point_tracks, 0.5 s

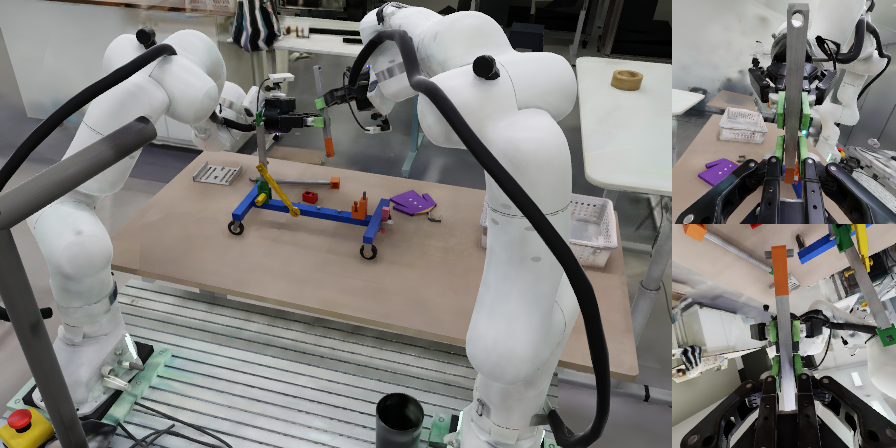R -28 -288 1431, -76 19 63, -59 23 -78, 15. L -33 -248 1446, 80 15 -57, -59 22 -77, 14. Camera 829, 0 -83 -55
0: (363.7, 87.1, 1.355)
1: (328.6, 103.2, 1.444)
2: (319.8, 104.3, 1.417)
10: (285.0, 118.9, 1.515)
11: (318.1, 122.2, 1.432)
12: (326.8, 120.9, 1.459)

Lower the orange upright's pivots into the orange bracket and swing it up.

0: (363.8, 87.2, 1.356)
1: (326.9, 103.4, 1.439)
2: (321.8, 104.0, 1.423)
10: (285.1, 118.2, 1.514)
11: (316.5, 121.7, 1.427)
12: (328.6, 120.0, 1.464)
